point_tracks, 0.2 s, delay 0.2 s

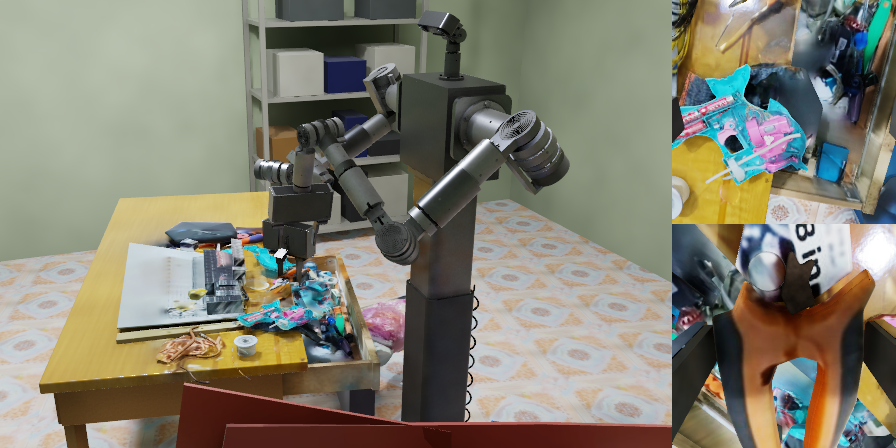R -132 144 1965, -1 94 34, -85 -18 49, 56. L -99 45 1764, -10 83 55, 95 -8 31, 80. Camera 855, 0 -94 -34
0: (288.9, 235.4, 1.924)
1: (300.7, 277.8, 1.946)
2: (278.8, 271.9, 1.984)
10: (300.6, 201.9, 1.698)
11: (315.8, 240.0, 1.779)
12: (277.9, 243.5, 1.748)

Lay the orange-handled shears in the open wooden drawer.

0: (297.8, 232.8, 1.950)
1: (301.8, 273.6, 1.979)
2: (290.6, 271.4, 1.991)
10: (300.6, 201.9, 1.698)
11: (315.9, 240.1, 1.779)
12: (278.0, 243.6, 1.749)
